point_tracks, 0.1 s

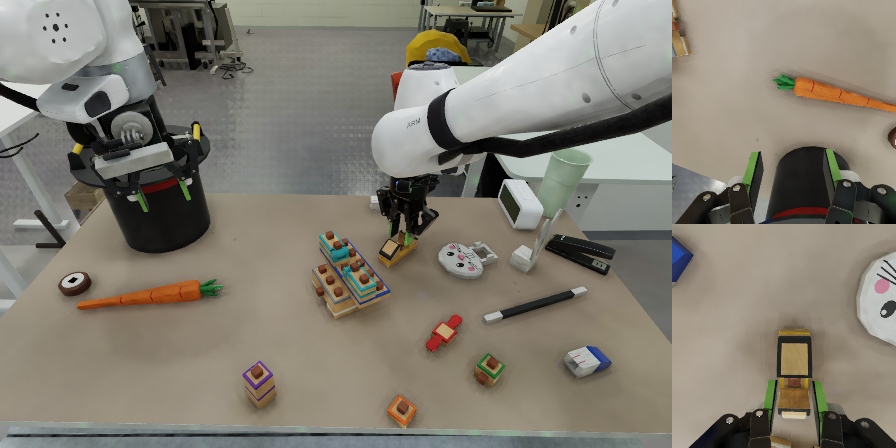R 138 23 789, -1 78 62, 69 46 -56, 31. L -271 -40 591, 3 74 67, -89 33 -33, 54. Camera 562, 1 -78 -62
0: (408.5, 186.9, 0.714)
1: (391.8, 229.3, 0.803)
2: (410.7, 240.6, 0.774)
10: (136.2, 130.6, 0.510)
11: (140.9, 206.4, 0.579)
12: (189.3, 192.0, 0.603)

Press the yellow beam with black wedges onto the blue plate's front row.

0: (407.4, 193.7, 0.724)
1: (390.8, 234.7, 0.813)
2: (409.3, 246.1, 0.784)
10: (135.9, 130.6, 0.510)
11: (140.7, 206.5, 0.579)
12: (189.2, 192.0, 0.603)
